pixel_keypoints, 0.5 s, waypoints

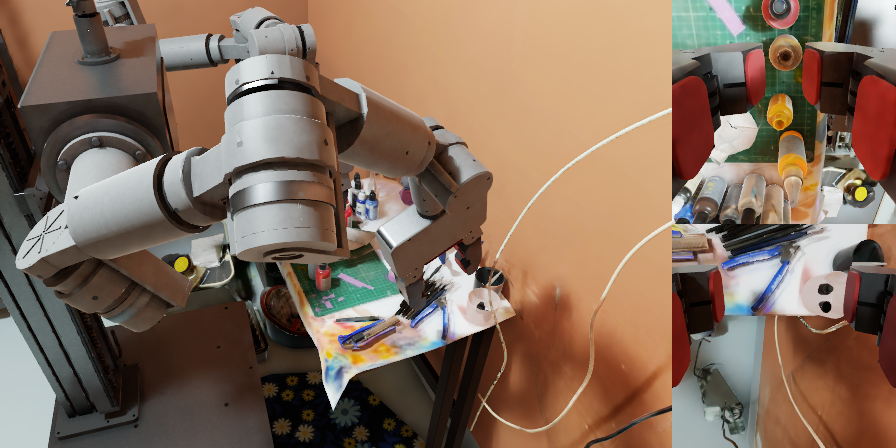R 206 111 1017, 23 47 85, 84 -54 7, 106. L -48 35 1197, 1 80 60, -95 20 -25, 40. Camera 884, 0 -79 -62

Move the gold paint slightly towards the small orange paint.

R600548499577614499632558500 L480481516469546517496537518
